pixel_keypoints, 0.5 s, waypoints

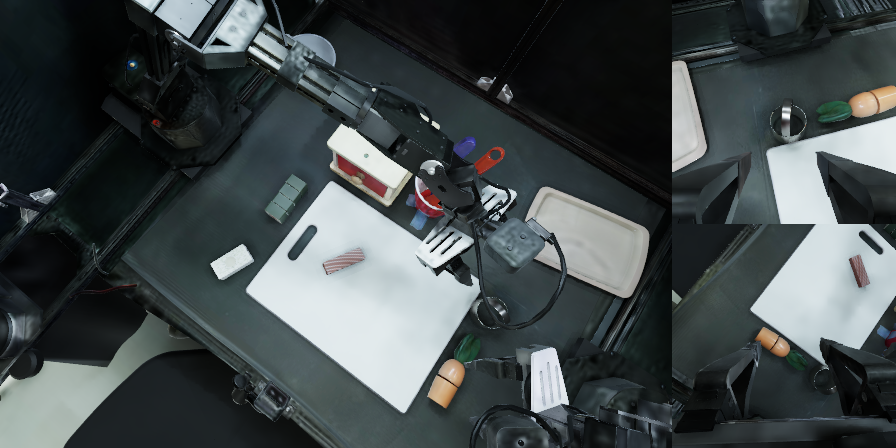R 188 227 488, -53 12 84, -5 -99 11, 65. L 221 66 551, 49 67 56, -76 64 -10, 50. Camera 703, -2 -24 -97

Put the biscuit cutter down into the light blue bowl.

R716819487650829504630731513 L642524564642620555672584556
